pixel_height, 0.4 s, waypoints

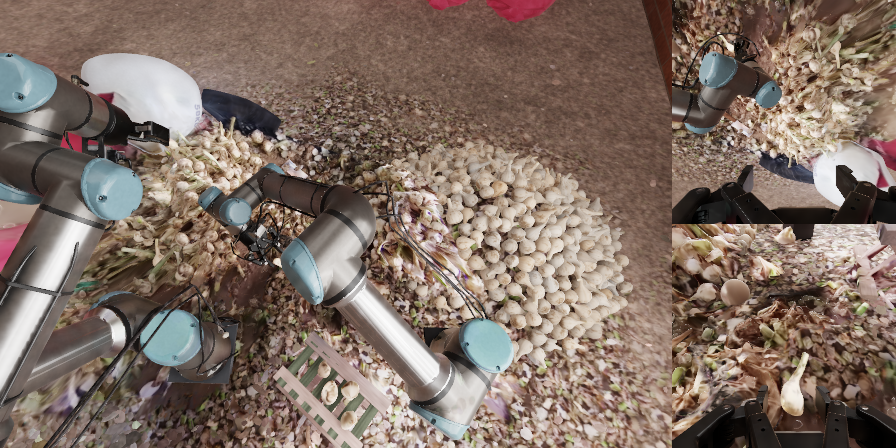R -210 1053 468, 53 80 -28, -47 0 -88, 55. L -423 551 529, 0 87 50, -100 0 1, 87. Camera 1130, 0 87 50, 100 0 0

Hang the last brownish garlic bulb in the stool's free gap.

R278261057499501500501 L147141579500501500501
